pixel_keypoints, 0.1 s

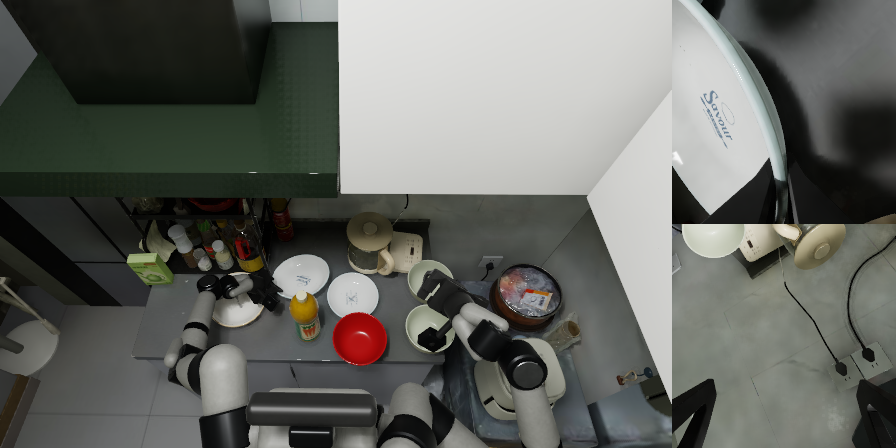R 233 133 875, -3 -27 96, -85 -51 -16, 89. L -189 223 1363, 62 31 72, -55 83 13, 6. Camera 1290, -2 -56 -83

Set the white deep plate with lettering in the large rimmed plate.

R627631498 L414582490443597485445591487
